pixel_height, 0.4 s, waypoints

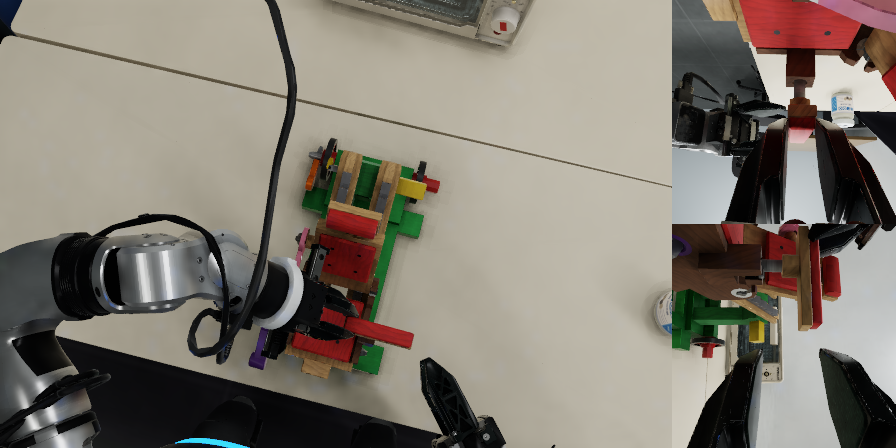R 94 654 26, -44 -1 90, 1 -100 -1, 31. L 11 631 70, 67 72 -18, 25 1 97, 15. Camera 808, 0 97 26, 100 0 0

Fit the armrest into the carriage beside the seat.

R430370155500499500501 L346324170500500501485
